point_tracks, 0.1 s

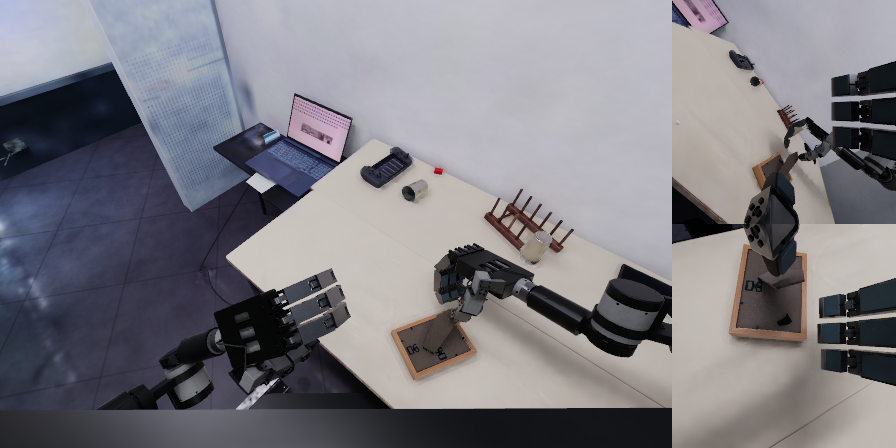R 276 201 764, -16 91 37, -16 35 -92, 56, tips -110 -60 135, -118 -123 137, -93 -141 136, -70 -162 129. L -30 192 612, 53 2 85, 43 -87 -25, 76, tips -112 55 138, -130 139 134, -107 160 134, -81 179 130. Base. Camera 812, 1 -65 -76
0: (467.3, 264.6, 0.720)
1: (449.0, 299.2, 0.799)
2: (454.5, 318.0, 0.729)
3: (-0.110, -0.060, 0.135)
4: (-0.118, -0.123, 0.137)
5: (-0.093, -0.141, 0.136)
6: (-0.070, -0.162, 0.129)
10: (277.3, 343.4, 0.510)
11: (330.8, 304.2, 0.600)
12: (310.0, 344.0, 0.624)
13: (-0.112, 0.055, 0.138)
14: (-0.130, 0.139, 0.134)
15: (-0.107, 0.160, 0.134)
16: (-0.081, 0.179, 0.130)
base: (0.000, 0.000, 0.000)

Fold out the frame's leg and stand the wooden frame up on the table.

0: (466.4, 266.2, 0.722)
1: (448.6, 301.4, 0.799)
2: (452.1, 319.2, 0.730)
3: (-0.109, -0.060, 0.135)
10: (269.1, 340.5, 0.509)
11: (323.9, 299.5, 0.596)
12: (304.3, 338.5, 0.624)
13: (-0.111, 0.055, 0.138)
15: (-0.107, 0.161, 0.134)
